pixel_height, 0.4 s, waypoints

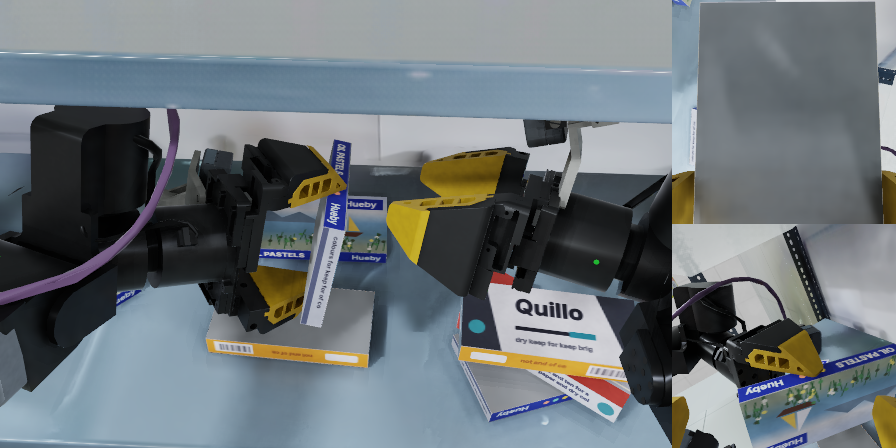R 60 330 352, -93 -4 38, 33 41 85, 92. L -15 400 379, 87 30 40, 21 -94 27, 84. Camera 558, 0 72 70, 100 0 0

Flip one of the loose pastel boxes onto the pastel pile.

R423192226499502500501 L325224170505503495459
